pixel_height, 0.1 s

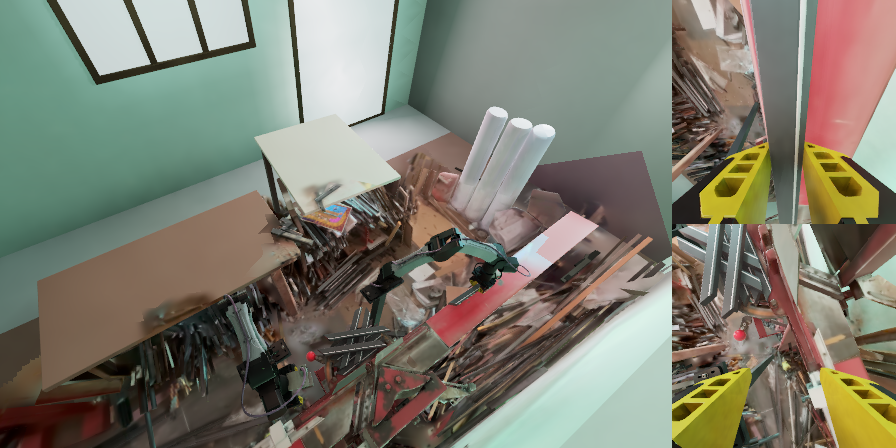R -132 1176 266, 48 87 12, 23 1 -97, 70. L 658 1298 715, -3 100 -9, 54 -6 -84, 27. Camera 1349, 0 76 65, 100 0 0

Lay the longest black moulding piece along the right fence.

R298387173500500500499 L467288091503504496473
